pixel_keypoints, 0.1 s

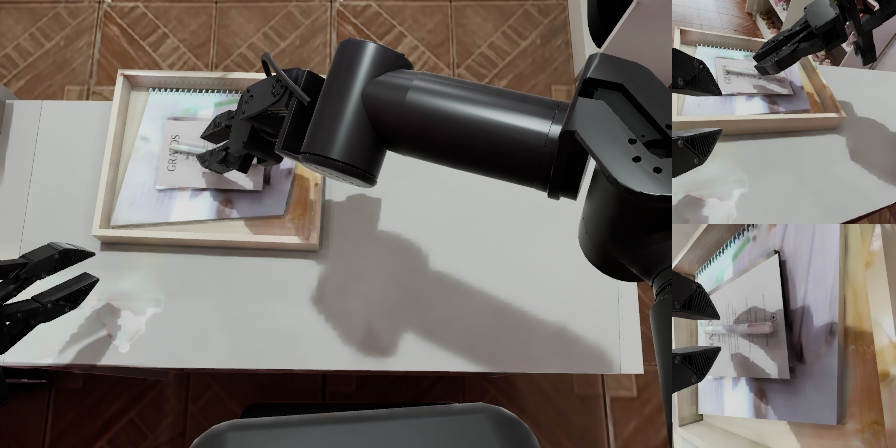R -171 -103 864, -62 9 78, -18 95 -25, 24. L -303 52 754, 57 -35 75, -3 90 44, 30. Camera 860, -3 -26 -97

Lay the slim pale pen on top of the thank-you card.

R436359436390361444382414442 L152633500251595501245535499
